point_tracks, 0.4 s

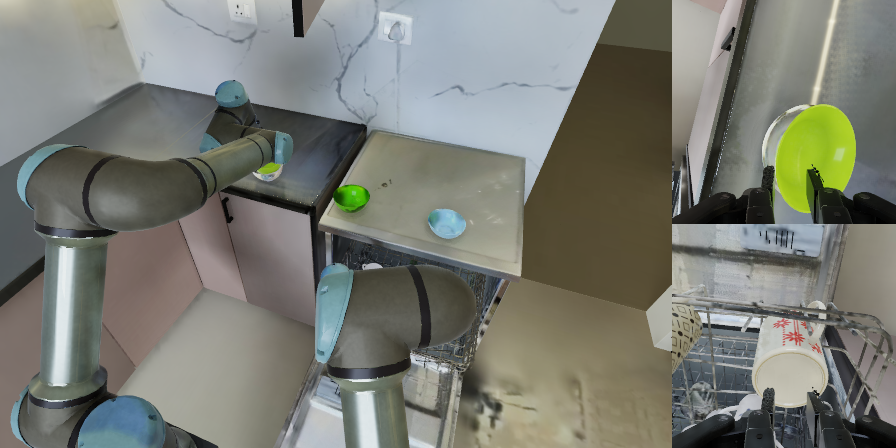R 38 245 1199, 11 38 92, -96 -18 19, 26. L -242 -207 1247, 6 36 93, 11 -93 35, 27. Camera 199, 0 -73 -69
0: (344.7, 295.6, 1.089)
1: (355.7, 305.4, 1.195)
2: (341.1, 302.0, 1.204)
10: (250.7, 138.2, 1.135)
11: (261.8, 153.0, 1.255)
12: (259.2, 165.7, 1.239)

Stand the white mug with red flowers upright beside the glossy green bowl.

0: (345.0, 298.4, 1.107)
1: (364.1, 309.9, 1.207)
2: (333.2, 302.8, 1.226)
10: (250.7, 138.3, 1.136)
11: (261.8, 153.1, 1.256)
12: (259.2, 165.7, 1.239)
